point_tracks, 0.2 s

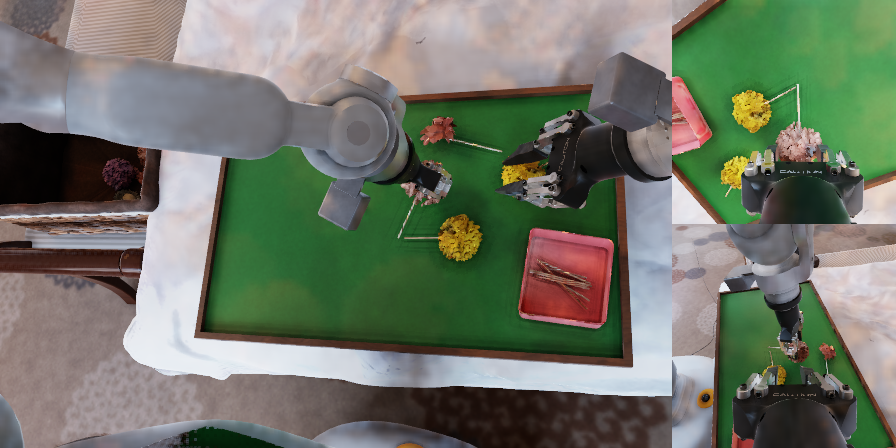R 188 -52 661, -37 9 92, 30 -93 21, 33. L 130 -60 853, 40 10 91, -81 -43 41, 52. Camera 914, -28 -29 -91
0: (590.1, 155.5, 0.551)
1: (500.9, 198.7, 0.656)
2: (512.7, 154.5, 0.667)
10: (401.9, 165.6, 0.744)
11: (405.9, 171.9, 0.867)
12: (450.0, 192.1, 0.838)

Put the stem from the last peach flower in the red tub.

0: (590.1, 155.4, 0.551)
1: (500.9, 198.7, 0.656)
2: (512.7, 154.4, 0.667)
10: (379.1, 152.0, 0.701)
11: (400.2, 170.0, 0.816)
12: (420.7, 177.9, 0.802)
